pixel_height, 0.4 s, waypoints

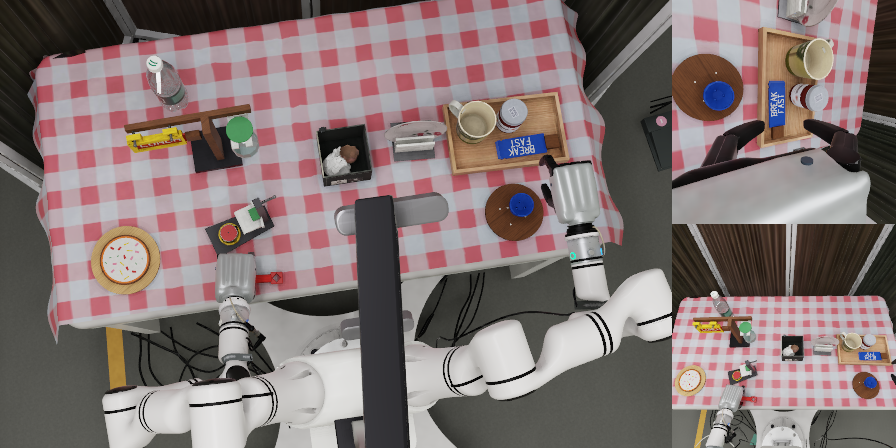R 405 1590 369, -27 84 48, -15 -53 84, 38, tips 2 70 130, 4 130 137, -8 89 82, -26 88 79, -46 93 78. L -183 1805 191, 17 99 1, -6 0 100, 38, tips -3 65 132, -2 125 140, 9 85 83, 27 86 78, 45 93 75. Camera 1814, 0 99 17, 100 0 0

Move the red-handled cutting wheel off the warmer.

R544175224500500500506t500501500m500500500l500500500 L253278010501501500462t500510498i500491497
